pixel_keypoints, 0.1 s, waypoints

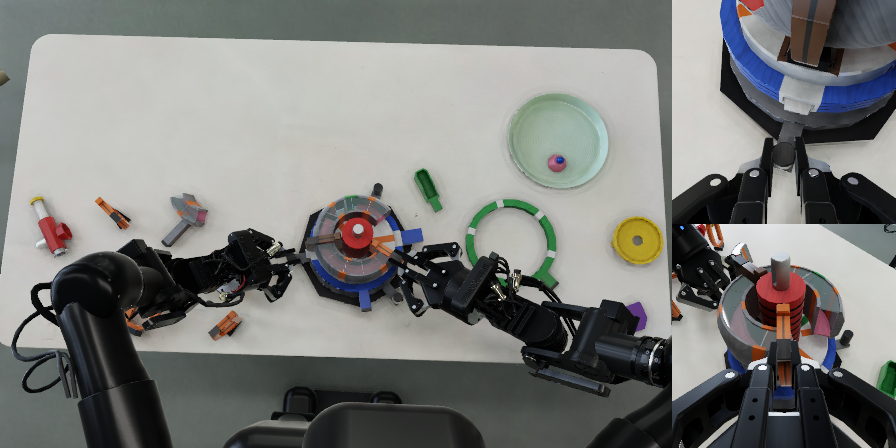R 102 58 1208, -71 -37 59, 57 -81 17, 13. L -82 61 1330, 60 -12 79, 43 88 -19, 18. Camera 1358, 0 -21 -98

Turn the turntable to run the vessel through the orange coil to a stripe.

R619605501556566502566545501 L413592495463586496456561495
